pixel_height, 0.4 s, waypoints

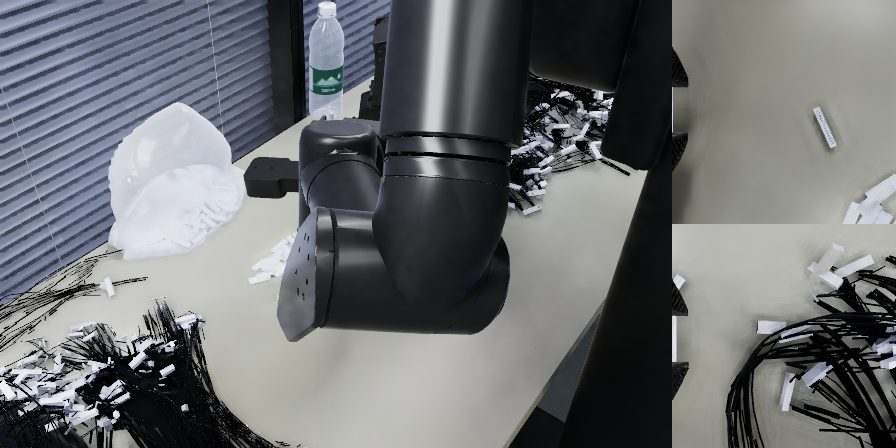R 72 654 908, -1 100 1, 100 1 -9, 30. L 20 659 663, 0 100 -1, 24 0 97, 29. Camera 707, 0 63 78, 100 0 0

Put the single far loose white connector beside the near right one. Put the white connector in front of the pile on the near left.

R440220045499483499470 L350340042500494500471
